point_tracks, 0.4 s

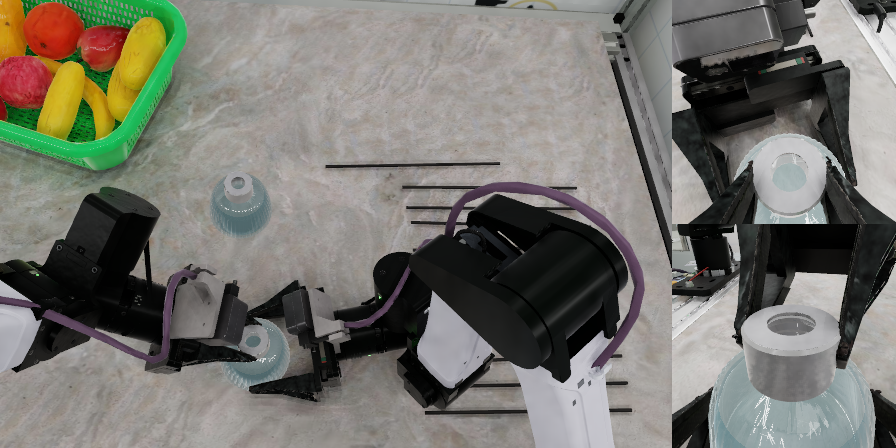R -90 144 684, -98 18 -3, -18 -89 43, 79. L -97 124 644, 80 35 48, -13 89 -43, 33. Camera 708, 9 -45 -89
0: (360.6, 331.3, 0.688)
1: (262.1, 395.2, 0.663)
2: (251.6, 309.7, 0.706)
10: (136.8, 308.1, 0.586)
11: (240.1, 364.8, 0.633)
12: (249.9, 315.9, 0.656)

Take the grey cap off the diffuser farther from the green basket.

0: (360.3, 332.9, 0.691)
1: (260.6, 379.0, 0.677)
2: (254.3, 329.5, 0.703)
10: (136.5, 349.3, 0.568)
11: (249.3, 351.3, 0.639)
12: (245.5, 333.5, 0.647)
